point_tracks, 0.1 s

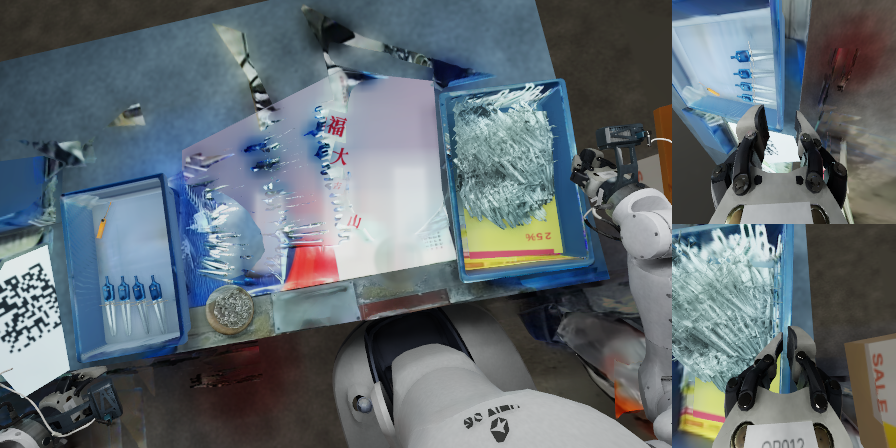R 508 -136 790, -9 -63 77, 99 -11 3, 3. L -479 315 765, 17 -27 95, 22 95 23, 36. Camera 896, -9 -12 -99
0: (614.7, 191.3, 0.698)
1: (571.4, 160.0, 0.790)
2: (582.1, 158.9, 0.791)
10: (48.7, 423.4, 0.651)
11: (106.4, 389.5, 0.771)
12: (96.4, 366.1, 0.759)

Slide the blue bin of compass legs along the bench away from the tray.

0: (622.6, 192.4, 0.699)
1: (580.0, 161.5, 0.793)
2: (589.3, 160.7, 0.793)
10: (48.8, 423.4, 0.651)
11: (106.4, 389.5, 0.771)
12: (96.4, 366.2, 0.759)
